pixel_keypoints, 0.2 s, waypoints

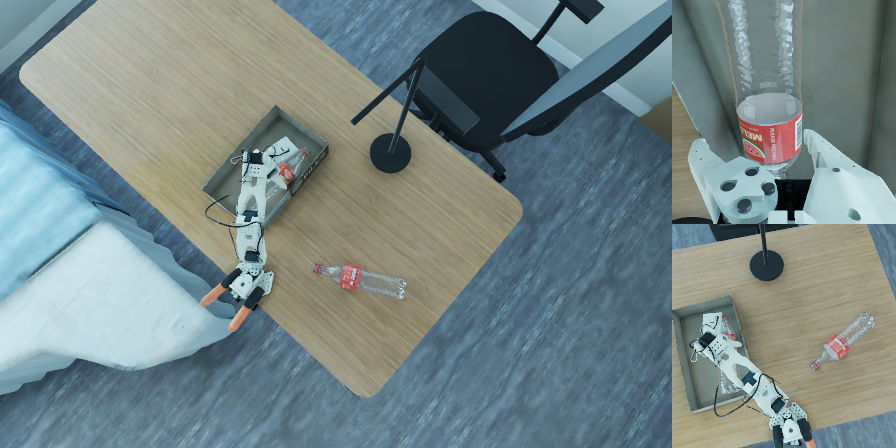R -173 -138 1158, 4 5 100, -68 -73 6, 70. Camera 1191, 1 -21 -98

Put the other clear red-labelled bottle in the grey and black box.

R431412495451446495428405496
